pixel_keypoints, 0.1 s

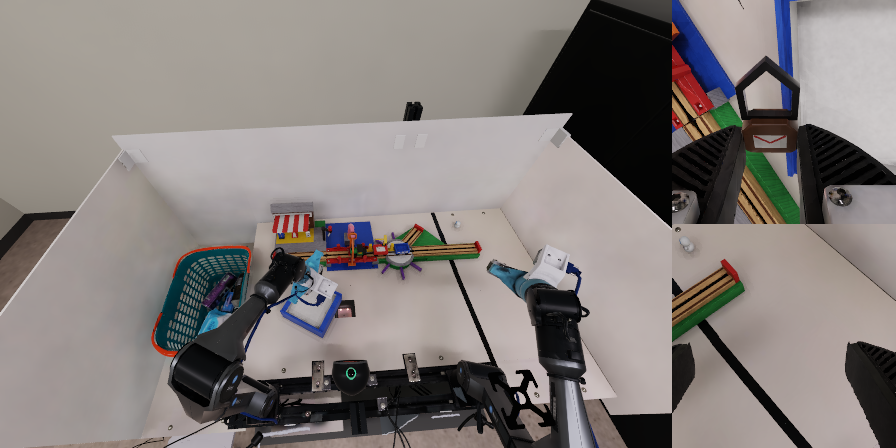R 478 141 660, 42 -1 91, 81 45 -37, 89. L -69 180 823, 18 33 92, -48 85 -21, 28. Camera 866, -1 -62 -79

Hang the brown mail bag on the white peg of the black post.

R695598500658564502707599498 L469566519479579521483563517
